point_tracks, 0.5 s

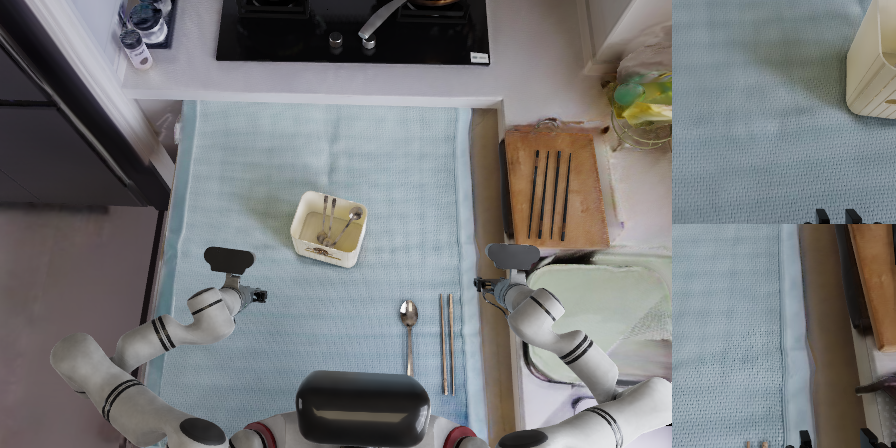R 350 130 1273, 3 -6 100, 100 2 -3, 44. L -192 153 1290, 7 2 100, 99 15 -7, 17. Camera 1385, -1 -35 -94
0: (506.0, 291.2, 1.153)
1: (477.1, 281.4, 1.273)
2: (505.8, 282.1, 1.272)
10: (239.3, 297.1, 1.171)
11: (260.0, 292.4, 1.289)
12: (244.1, 289.8, 1.292)

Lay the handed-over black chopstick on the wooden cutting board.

done
